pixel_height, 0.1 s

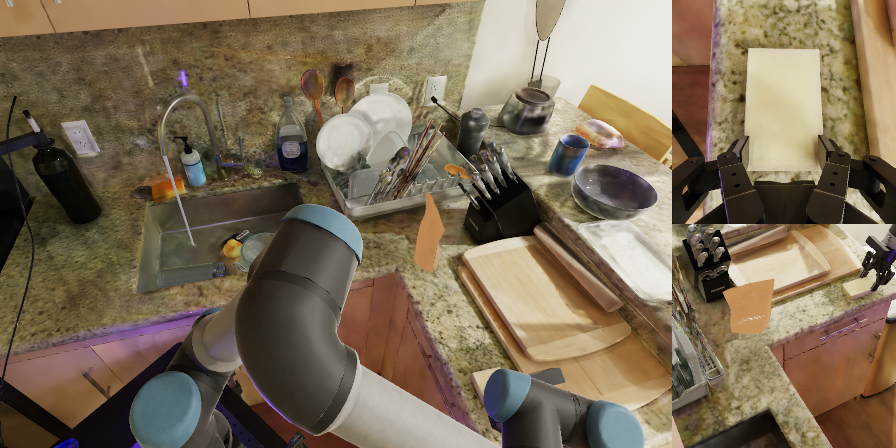R 358 832 298, -9 91 41, 97 -1 23, 56. Camera 854, 0 69 72, 100 0 0

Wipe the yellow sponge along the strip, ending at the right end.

R504404023500500500460
